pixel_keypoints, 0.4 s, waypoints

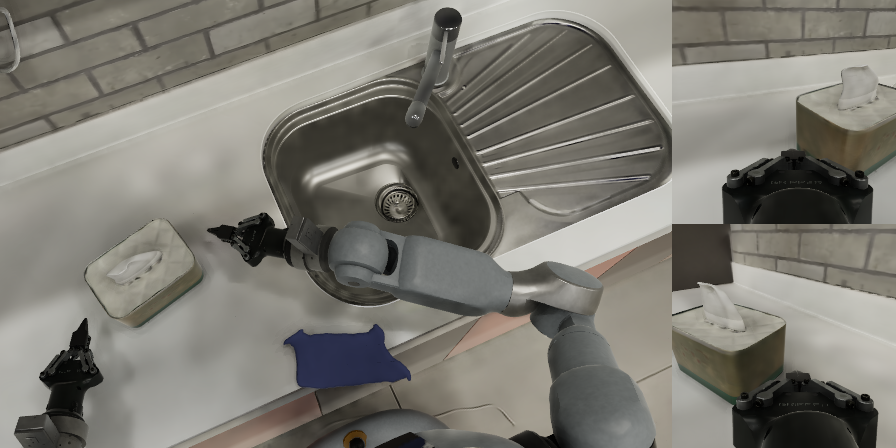R -223 13 1100, -88 -14 45, 31 -89 33, 0. L -426 167 1043, -8 -73 68, 100 -7 3, 0. Camera 1090, 0 -35 -94

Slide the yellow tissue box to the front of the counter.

R415547499359539499363524499 L256725513276630512264632512
